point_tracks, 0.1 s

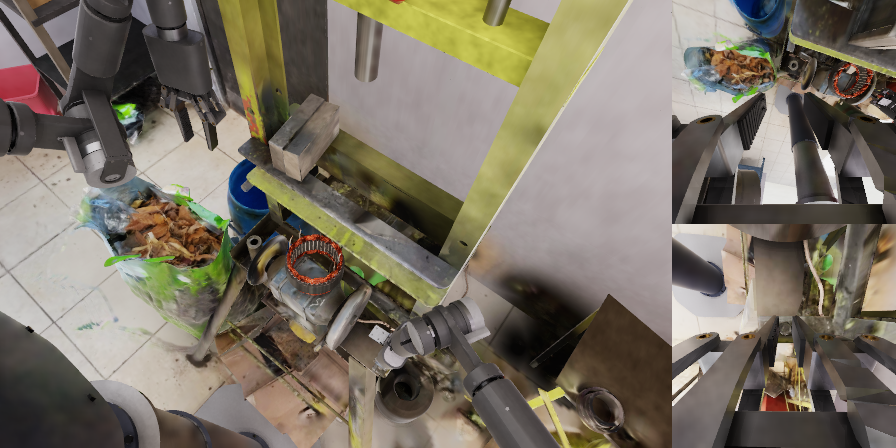R 113 285 930, -4 36 93, 61 -74 30, 15. L -243 -154 745, -6 62 78, 92 33 -20, 43. Camera 1654, 0 -51 -86
0: (395.7, 347.3, 0.818)
1: (381.9, 358.1, 0.924)
2: (390.9, 345.0, 0.935)
10: (184.8, 78.2, 0.651)
11: (215.3, 143.3, 0.739)
12: (185.2, 133.0, 0.751)

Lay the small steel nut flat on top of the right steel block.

0: (395.4, 345.7, 0.805)
1: (382.8, 353.9, 0.914)
2: (388.2, 346.6, 0.920)
10: (184.8, 78.2, 0.651)
11: (215.9, 143.4, 0.739)
12: (184.7, 132.8, 0.752)
